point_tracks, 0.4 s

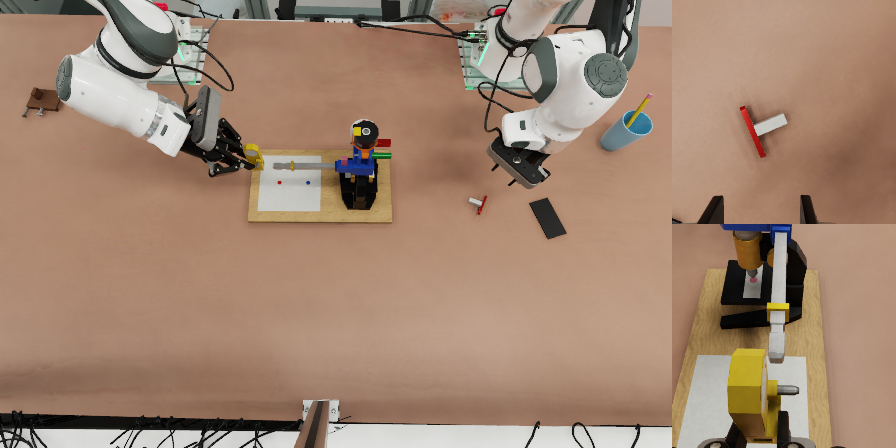R -198 -142 817, 64 25 72, 0 95 -32, 22. L 414 -122 890, -2 32 95, -65 -72 23, 50. Camera 936, 0 -32 -95
0: (199.5, 139.0, 0.730)
1: (249.1, 152.8, 0.824)
2: (247.6, 169.5, 0.810)
10: (530.0, 149.2, 0.777)
11: (493.7, 164.5, 0.898)
12: (515.4, 184.3, 0.882)

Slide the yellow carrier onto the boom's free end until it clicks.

0: (204.8, 139.3, 0.723)
1: (253.9, 157.9, 0.813)
2: (253.0, 166.0, 0.807)
10: (530.0, 149.1, 0.777)
11: (493.7, 164.5, 0.898)
12: (515.3, 184.3, 0.882)
